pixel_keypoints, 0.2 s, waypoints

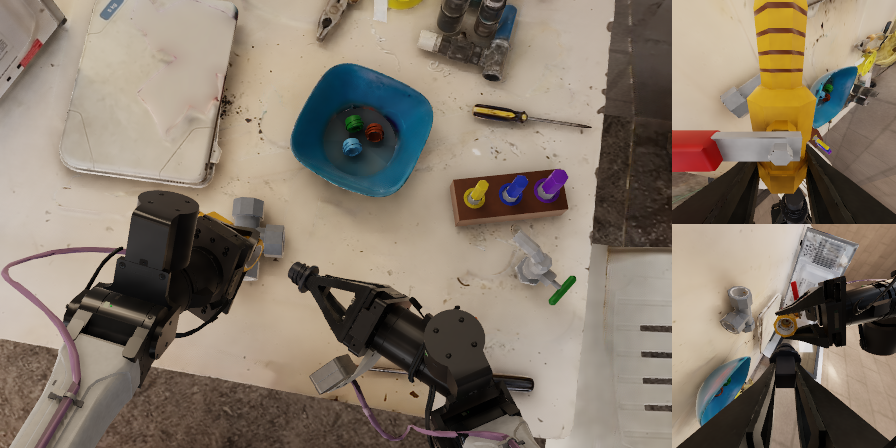R -15 69 850, -80 -49 35, -37 -5 -93, 18. L -107 32 885, 42 -22 88, 37 -85 -39, 40. Camera 990, 0 -24 -97

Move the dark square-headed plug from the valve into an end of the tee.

R576677500490591491483591511 L314581522359567546350587521
